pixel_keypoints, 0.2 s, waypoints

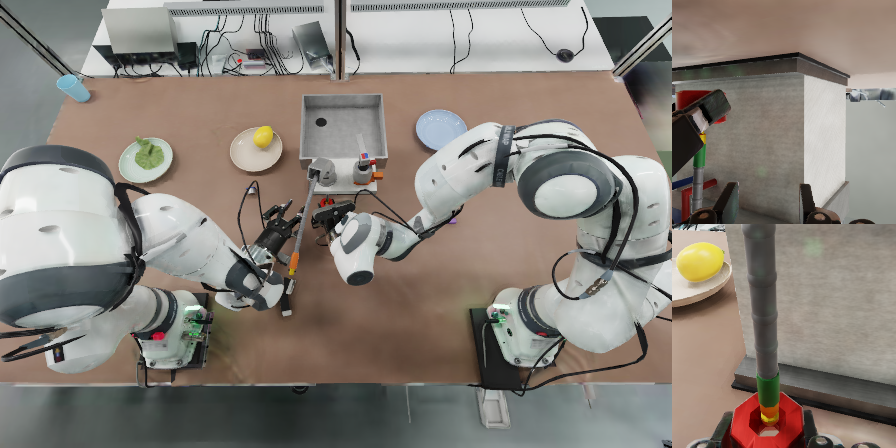R -31 -65 967, -26 -57 78, 95 -30 10, 43. L -129 -57 895, 48 -78 40, -88 -45 17, 40. Camera 937, -1 -35 -94

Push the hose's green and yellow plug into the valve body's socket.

R501499471488469474495466470 L438518500453468499467478501
